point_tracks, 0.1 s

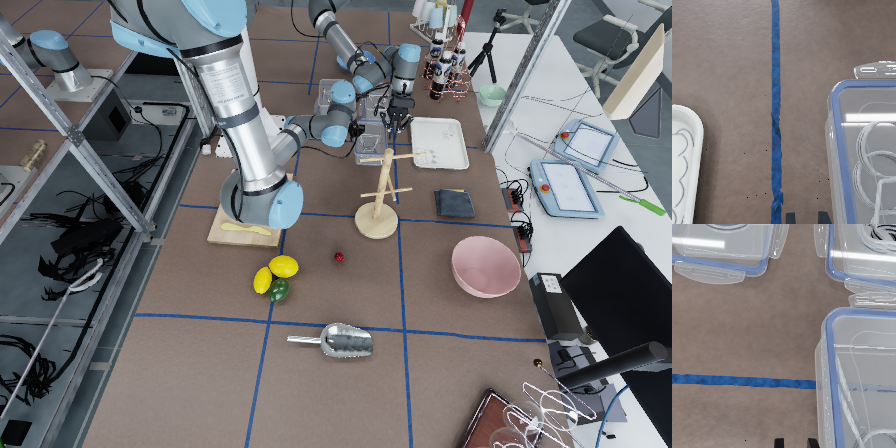R 50 -342 1375, 10 23 97, 99 3 -11, 19. L 227 -355 1383, -12 83 55, -99 -12 -3, 19. Camera 1002, 1 -57 -82
0: (346.6, 122.9, 1.258)
1: (343.8, 138.4, 1.377)
2: (353.5, 138.4, 1.373)
10: (399.0, 105.2, 1.318)
11: (387.8, 135.0, 1.383)
12: (397.3, 136.2, 1.384)

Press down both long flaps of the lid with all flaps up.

0: (345.1, 116.8, 1.234)
1: (342.4, 133.1, 1.352)
2: (352.5, 133.2, 1.348)
10: (401.9, 99.7, 1.300)
11: (390.2, 130.0, 1.365)
12: (399.9, 131.3, 1.367)
